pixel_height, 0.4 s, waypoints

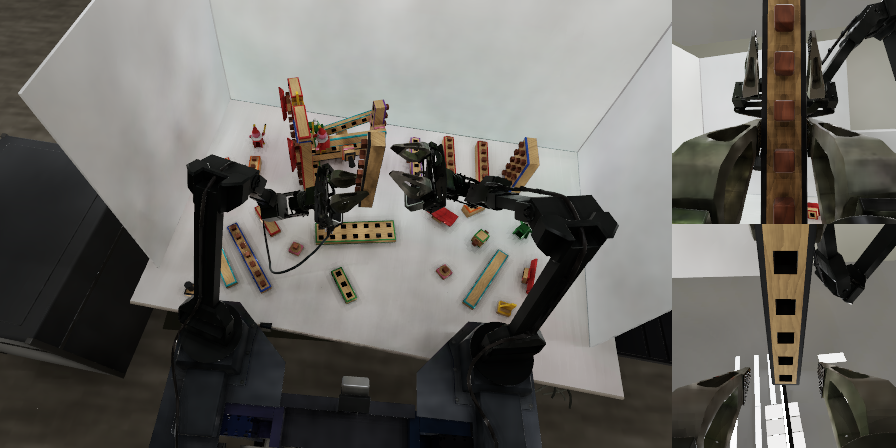R 122 610 492, -87 -48 2, -4 4 -100, 54. L 61 700 497, 88 -48 -5, -3 5 -100, 31. Camera 996, 1 87 50, 100 -1 0

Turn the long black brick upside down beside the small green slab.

R393158402502500503501 L361187297499500499469
